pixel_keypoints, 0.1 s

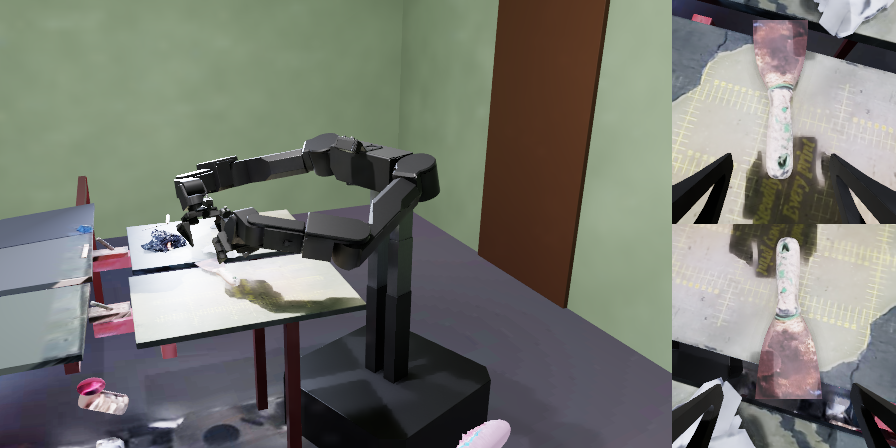R -396 48 1940, 33 93 -15, -82 20 -54, 99. L -298 94 1806, -31 62 72, 82 -21 53, 75. Base. Camera 794, 0 -94 -34

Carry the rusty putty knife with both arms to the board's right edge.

R360468500390515501352528499 L405511500413543501381555498 B500500500
